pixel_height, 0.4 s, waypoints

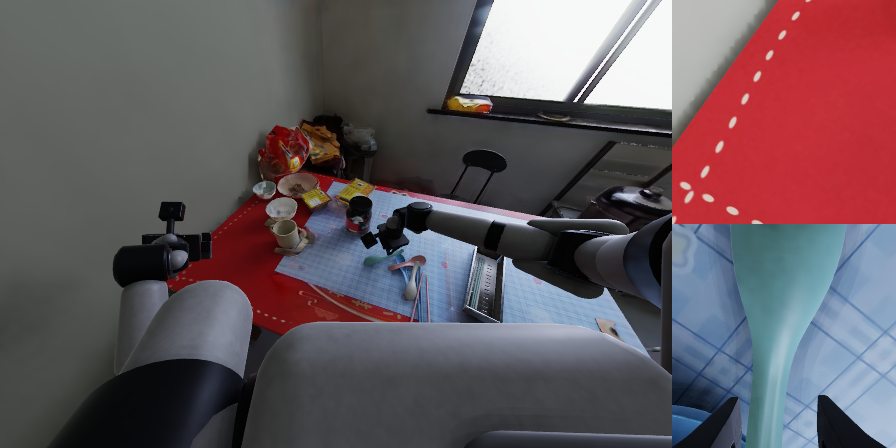R 187 575 444, 0 100 0, -34 0 94, 26. L -406 427 352, -32 63 70, 95 22 24, 89. Base. Camera 627, 0 71 71, 100 0 0

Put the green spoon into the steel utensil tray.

R387256020500506500501 L189243200 B500500500
